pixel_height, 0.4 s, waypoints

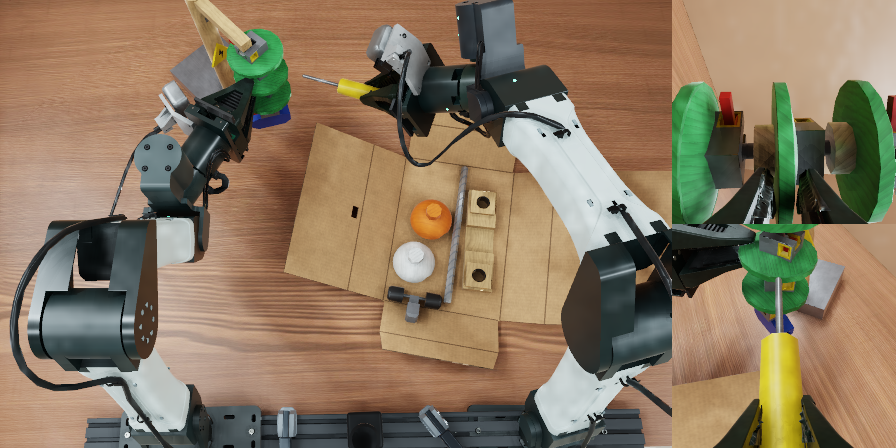R 16 684 416, -81 51 29, 33 0 94, 20. L -160 710 442, 50 0 87, -2 -100 1, 9. Camera 890, -4 95 32, 100 5 0

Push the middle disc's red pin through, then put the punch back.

R362089203500500500480 L249095178500465502491
